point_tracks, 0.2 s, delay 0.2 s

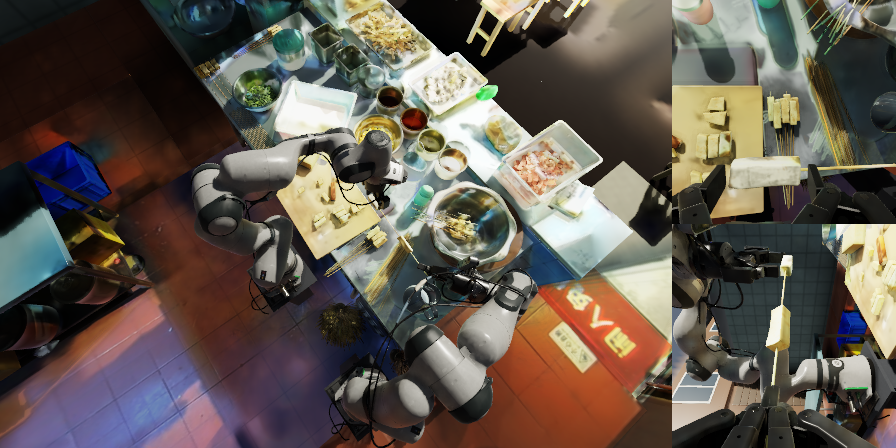R 304 153 1103, -92 -38 12, 0 31 95, 2. L 148 -89 1180, 9 43 90, 53 75 -41, 75. Camera 1440, 0 -30 -95
0: (453.5, 280.1, 1.089)
1: (422.0, 266.2, 1.092)
2: (420.3, 267.3, 1.113)
10: (375.5, 183.4, 1.072)
11: (382.0, 209.6, 1.160)
12: (367.6, 191.8, 1.199)

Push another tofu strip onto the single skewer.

0: (453.5, 280.2, 1.089)
1: (421.9, 266.3, 1.093)
2: (420.4, 267.3, 1.112)
10: (379.4, 188.0, 1.063)
11: (385.8, 214.3, 1.150)
12: (371.1, 196.3, 1.190)
